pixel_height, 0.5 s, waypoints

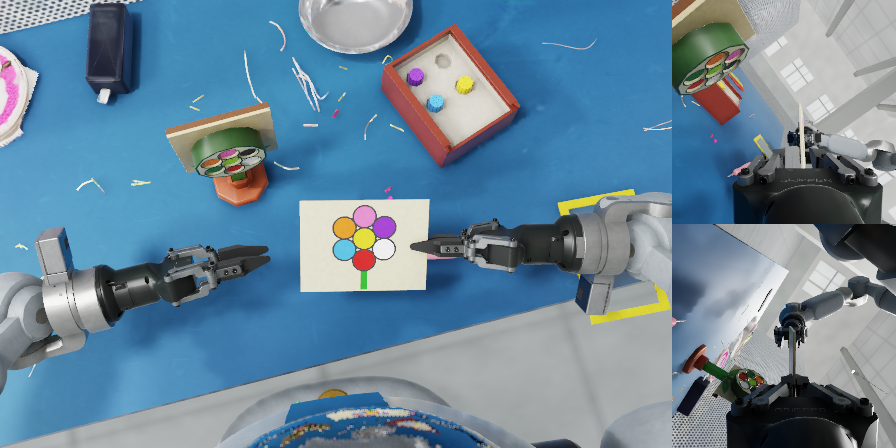R 98 854 209, -100 -5 -3, 6 -84 -55, 3. L -91 851 198, 97 1 26, 16 -81 -57, 29. Camera 1021, 0 96 27, 100 0 0

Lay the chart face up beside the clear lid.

R466280125478551513497 L254232162531449515501
